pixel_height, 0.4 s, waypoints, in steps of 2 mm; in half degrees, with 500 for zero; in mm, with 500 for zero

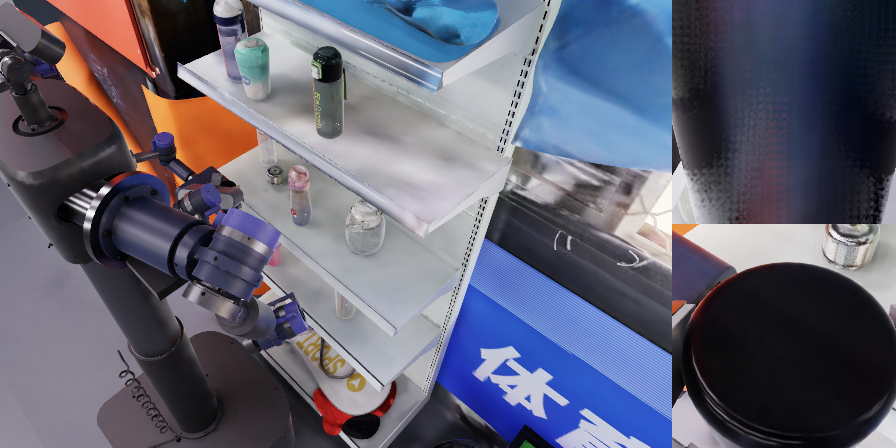R -330 1046 1082, 13 55 83, 99 0 -16, 58. L -336 1144 1083, 76 13 -64, -64 -2 -76, 59. Camera 1601, 0 75 67, 100 0 0

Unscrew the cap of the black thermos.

R228188277500465500460 L231209229500536499459
